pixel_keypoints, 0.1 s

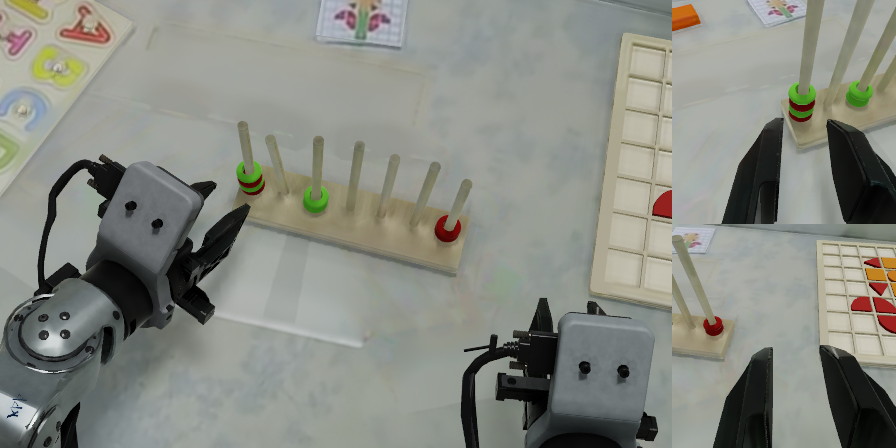R 150 60 644, 10 -69 71, 99 10 -4, 25. L -81 -14 716, 53 -54 65, 81 56 -20, 25. Camera 711, 0 -35 -94

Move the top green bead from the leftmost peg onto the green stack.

R747871498703634498765644498 L283605507418483506374437505
